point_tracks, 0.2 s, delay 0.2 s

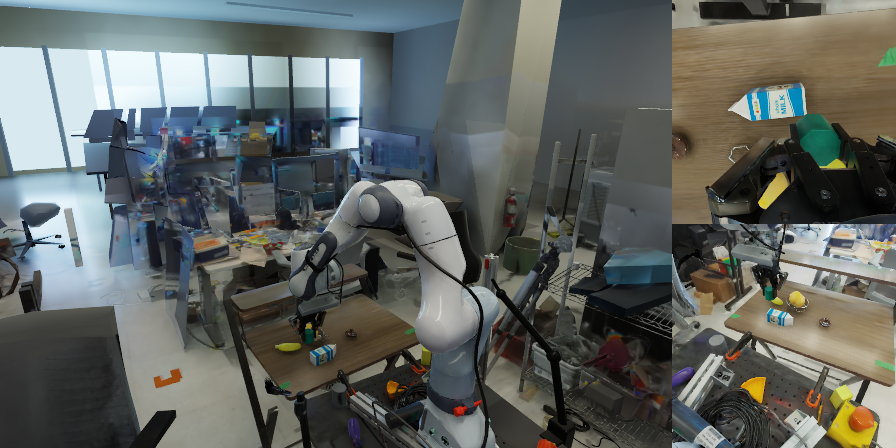R -98 402 1458, 2 95 30, -87 17 -47, 38. Camera 920, 0 -95 -31
0: (307.2, 306.4, 1.422)
1: (315.9, 333.9, 1.472)
2: (301.3, 338.7, 1.444)

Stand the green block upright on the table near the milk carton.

0: (293.4, 313.5, 1.391)
1: (297.0, 342.7, 1.434)
2: (291.9, 344.5, 1.424)
